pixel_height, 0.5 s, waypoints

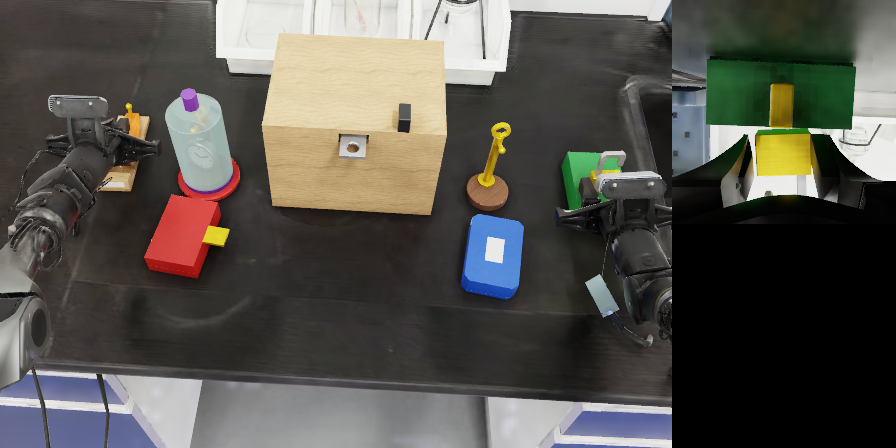R 389 757 587, 2 27 96, -100 4 1, 39. L -341 767 714, 6 40 92, -100 0 7, 0. Camera 816, 0 82 57, 100 0 0

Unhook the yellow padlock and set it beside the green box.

R606186054507503505461 L119125049500500500500
